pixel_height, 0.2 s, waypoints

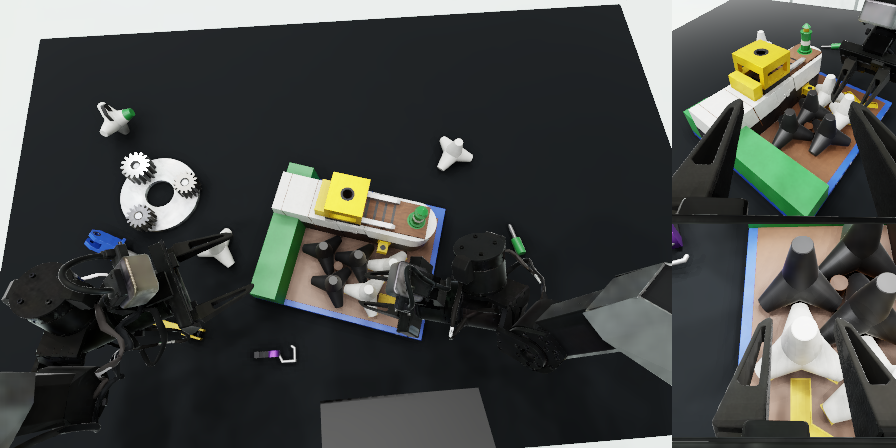R 50 619 93, -85 49 21, 24 1 97, 35. L -128 498 107, 89 9 44, 44 3 -90, 63. Camera 677, 0 95 30, 100 0 0

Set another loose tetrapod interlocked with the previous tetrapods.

R370290060500500500501 L233264179500500500501
